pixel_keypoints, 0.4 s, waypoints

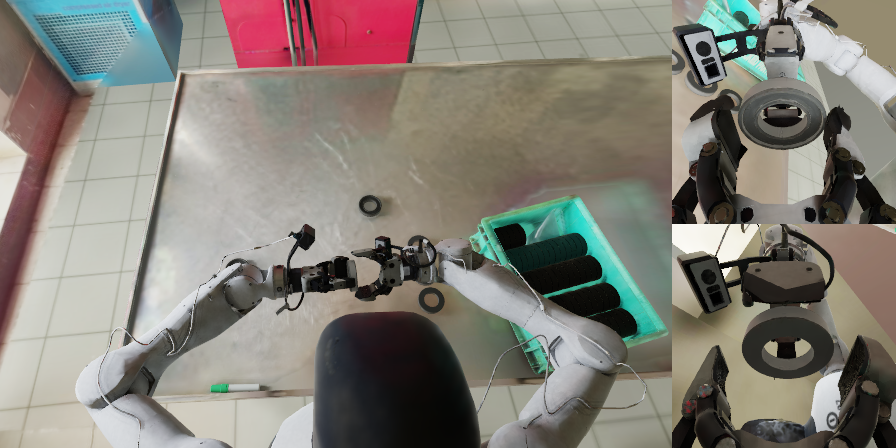R 42 119 915, -99 11 -5, 9 95 29, 101. L 33 119 914, 99 -10 4, 7 27 -96, 73. Camera 1096, -1 -47 -88

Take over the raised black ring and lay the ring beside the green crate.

R568567500517552506518599494 L463584499515586506512565492
